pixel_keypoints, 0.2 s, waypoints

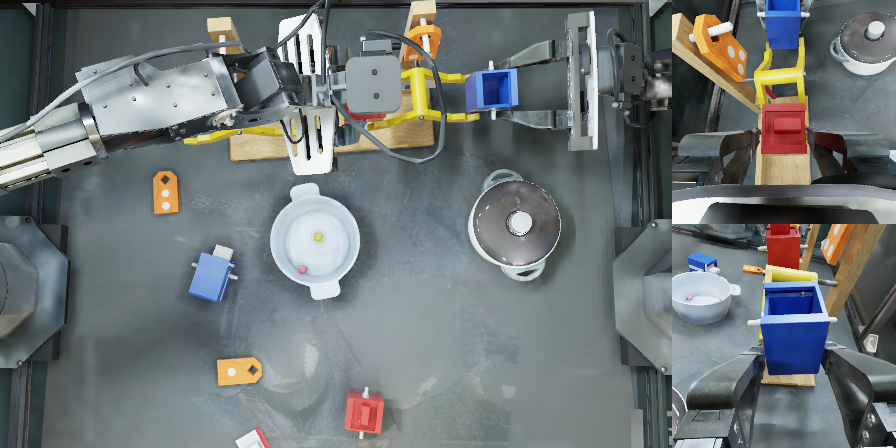R 188 -155 720, -97 5 24, -7 -99 -10, 40. L 21 -136 678, 56 -13 82, 9 99 9, 40. Camera 857, -1 -12 -99

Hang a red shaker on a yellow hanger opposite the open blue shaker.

R766289500658318497657292503 L454300502522330498521303505
